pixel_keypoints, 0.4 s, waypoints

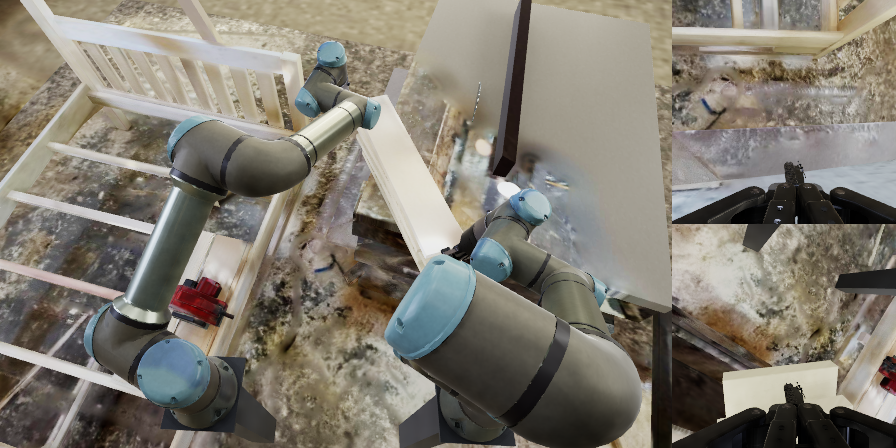R 289 96 1042, -29 42 86, -92 13 -37, 0. L 14 -357 1354, 9 28 96, 32 -92 24, 0. Camera 987, 0 -53 -85

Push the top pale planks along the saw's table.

R638528501614553501608555501 L501311502505339501504343503
